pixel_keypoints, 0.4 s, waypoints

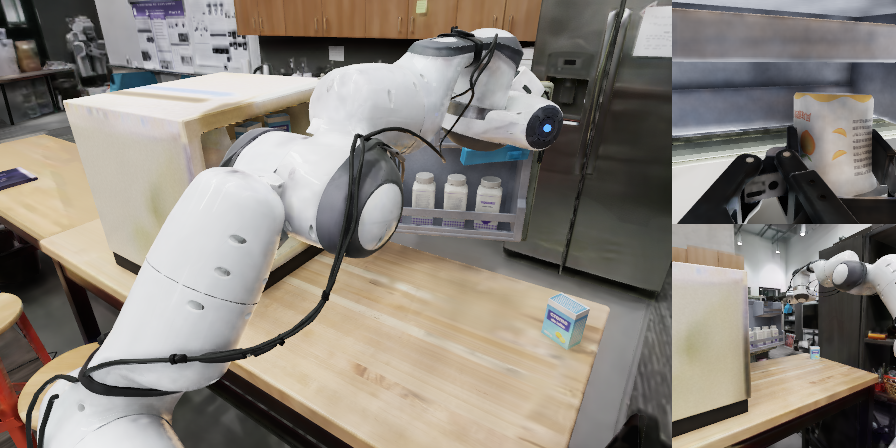R 290 -276 989, -10 -38 92, -99 8 -8, 50. Camera 622, -4 -90 -44

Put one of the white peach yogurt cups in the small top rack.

R647341508632328505619330508
